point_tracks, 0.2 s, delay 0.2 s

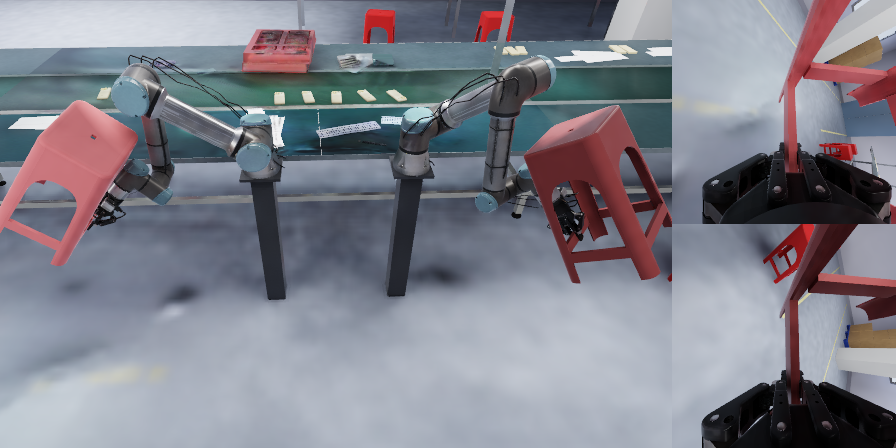R 857 48 1585, 61 78 14, 53 -27 -81, 18. L -936 3 1676, -71 68 18, -67 -57 -47, 18. Camera 1745, 0 -77 -64
0: (558.7, 211.1, 1.568)
1: (571.9, 238.7, 1.600)
2: (582.2, 236.1, 1.569)
10: (107.0, 202.9, 1.654)
11: (82.5, 221.8, 1.667)
12: (92.0, 227.7, 1.685)

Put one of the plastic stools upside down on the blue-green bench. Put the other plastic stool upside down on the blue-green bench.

0: (566.0, 204.6, 1.559)
1: (582.4, 231.9, 1.581)
2: (587.9, 230.4, 1.565)
10: (100.7, 197.9, 1.648)
11: (77.3, 216.3, 1.667)
12: (82.1, 219.7, 1.676)
